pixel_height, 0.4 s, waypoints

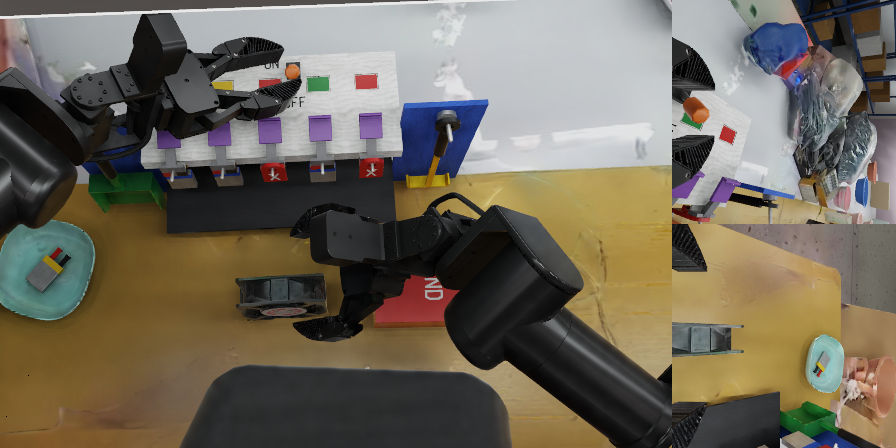R -54 923 187, -71 71 -3, -5 0 100, 105. L -66 825 424, 80 42 43, 47 0 -88, 41. Camera 1104, 0 96 27, 100 0 0

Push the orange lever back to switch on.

R292280193500500500499 L290070265500500500501
